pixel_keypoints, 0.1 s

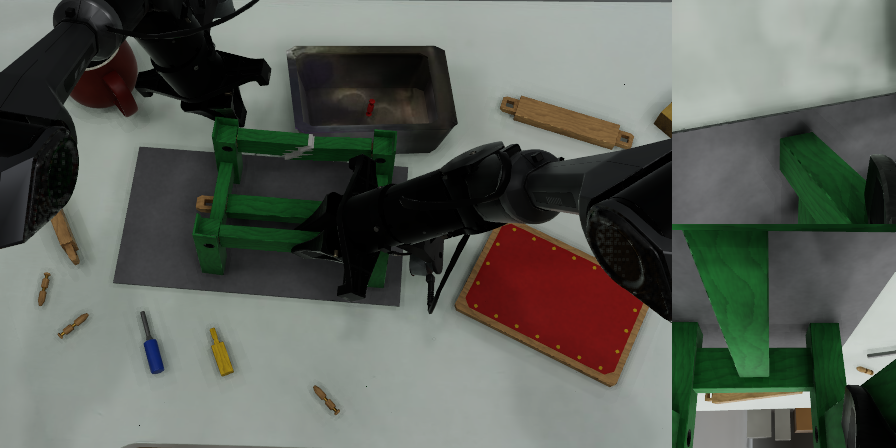R -28 19 937, -70 23 67, -9 91 -40, 14. L -112 -120 997, 34 41 84, 93 -3 -36, 6. Camera 955, 0 -40 -92

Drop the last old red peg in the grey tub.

R560486500474514497472540503 L334208494397296499382298497
